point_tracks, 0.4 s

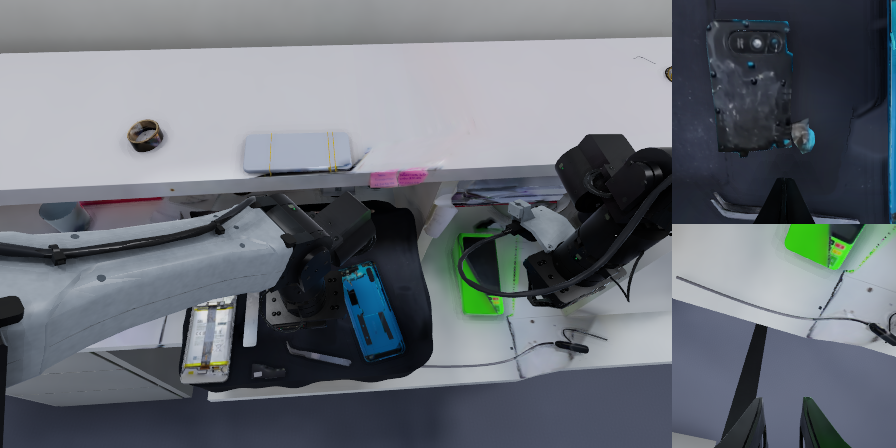R 289 100 508, -3 56 83, 92 -30 24, 19. L -37 142 546, 4 54 84, 99 -10 2, 1. Camera 570, 3 -56 -83
0: (593.4, 252.2, 0.409)
1: (529.9, 299.6, 0.504)
2: (551.7, 289.9, 0.513)
10: (302.1, 287.0, 0.445)
11: (318.3, 317.0, 0.546)
12: (304.5, 318.5, 0.546)

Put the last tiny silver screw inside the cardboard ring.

0: (593.3, 252.1, 0.409)
1: (530.2, 299.5, 0.504)
2: (551.4, 290.1, 0.513)
10: (298.0, 284.0, 0.435)
11: (315.5, 313.5, 0.538)
12: (302.1, 314.8, 0.538)
